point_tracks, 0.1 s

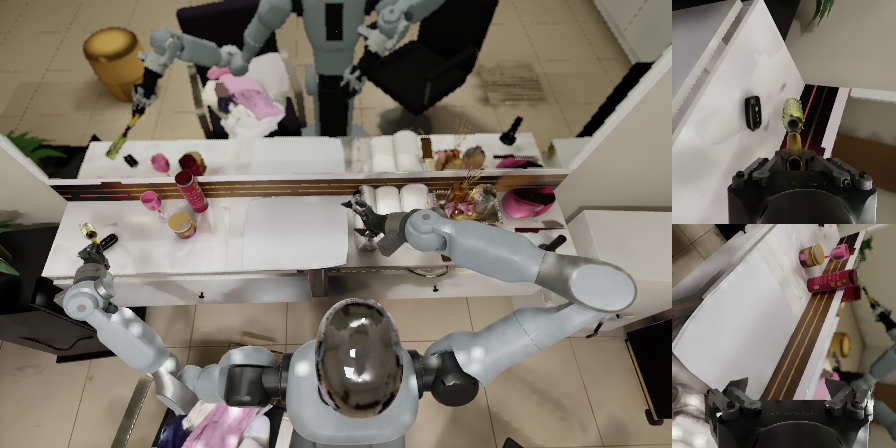R 37 -20 1118, -60 -14 79, -42 -78 -46, 91. L -748 65 1176, -45 -41 79, -36 -73 -58, 17. Camera 1234, 0 -48 -88
0: (376.2, 222.7, 1.024)
1: (355.8, 231.8, 1.144)
2: (340.6, 202.1, 1.093)
10: (93.6, 264.1, 1.081)
11: (91.6, 240.8, 1.165)
12: (100.4, 249.1, 1.187)

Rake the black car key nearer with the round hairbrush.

0: (376.2, 222.8, 1.024)
1: (355.8, 231.9, 1.144)
2: (340.6, 202.0, 1.092)
10: (91.3, 265.0, 1.086)
11: (88.0, 246.0, 1.173)
12: (92.1, 250.9, 1.184)
